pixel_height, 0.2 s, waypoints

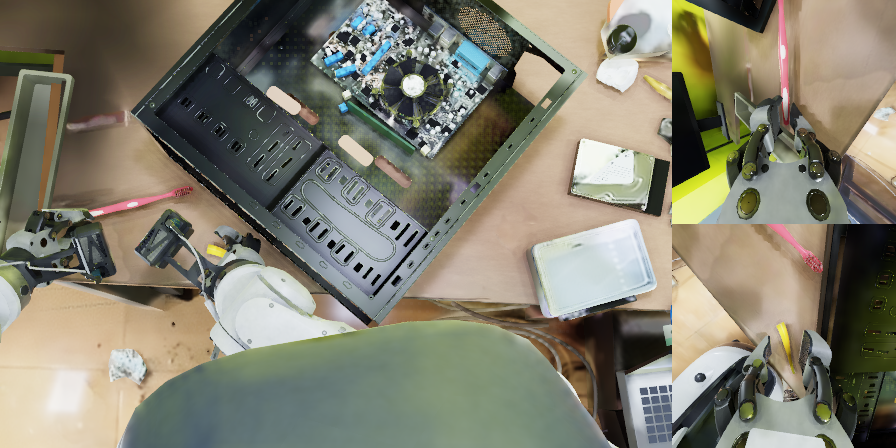R -158 1066 156, -34 84 42, 62 -14 77, 39. L -355 1067 202, 34 67 66, 17 64 -75, 9. Camera 1103, 0 98 18, 100 0 0

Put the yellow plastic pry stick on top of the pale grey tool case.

R220253037499500500498 L079220035500500500491
